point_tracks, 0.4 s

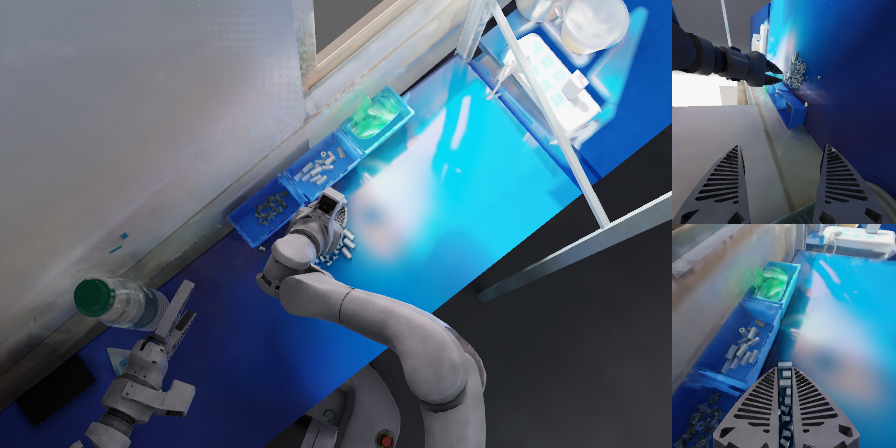R -2 -37 1388, 25 -32 91, 86 51 -6, 18. L -282 148 1241, 35 -76 54, -16 52 84, 119. Camera 1393, 0 -22 -98
0: (320.0, 224.9, 1.279)
1: (327.6, 202.2, 1.390)
2: (343.0, 211.3, 1.387)
10: (157.0, 356.1, 1.175)
11: (189.7, 316.1, 1.299)
12: (187.3, 285.0, 1.183)

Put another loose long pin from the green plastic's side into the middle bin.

0: (320.2, 225.3, 1.280)
1: (327.7, 202.8, 1.391)
2: (343.4, 212.2, 1.389)
